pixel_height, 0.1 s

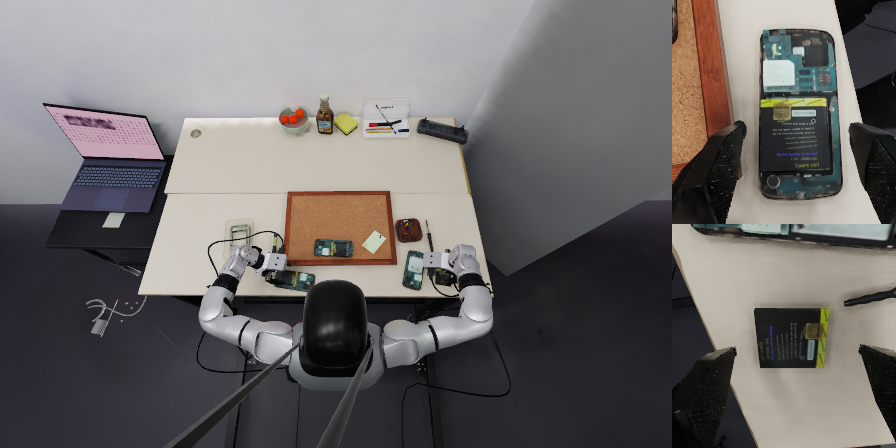R 348 953 283, -3 100 0, 18 0 98, 73. L -173 952 279, 62 77 -12, -17 -2 -99, 60. Camera 1002, -1 90 44, 100 1 0

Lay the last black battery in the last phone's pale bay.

R446275046498502498501 L286274050500500500499
